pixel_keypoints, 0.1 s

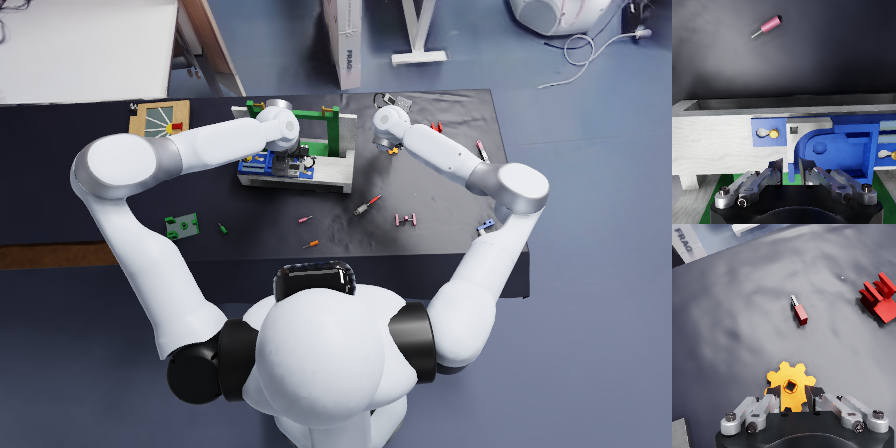R 182 -260 1292, 17 -4 99, 92 38 -14, 25. L -114 -186 1166, 5 8 100, -99 -9 5, 17. Camera 1167, -1 -34 -94

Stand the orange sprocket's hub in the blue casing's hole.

R554372506550379505560385506 L455389500454405500469406500
